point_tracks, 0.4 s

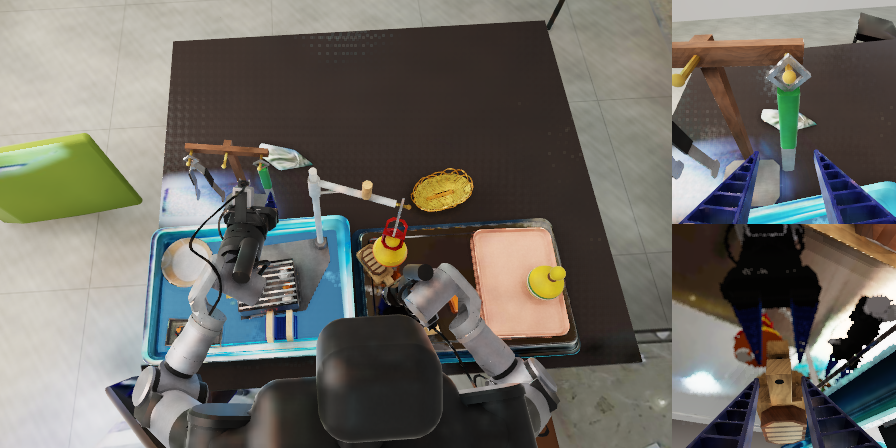R 151 163 1339, -16 13 98, -83 52 -20, 40. L -187 -73 1234, 9 -69 71, 100 7 -5, 51. Camera 1356, -1 -38 -92
0: (406.7, 285.2, 1.222)
1: (402.3, 279.6, 1.345)
2: (384.1, 292.1, 1.333)
10: (248.8, 228.6, 1.149)
11: (273.6, 195.0, 1.233)
12: (244.6, 193.0, 1.236)

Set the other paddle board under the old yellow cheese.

0: (413.0, 284.7, 1.173)
1: (407.7, 278.9, 1.297)
2: (389.0, 292.1, 1.284)
10: (248.7, 228.7, 1.149)
11: (273.4, 195.1, 1.233)
12: (244.7, 193.0, 1.236)
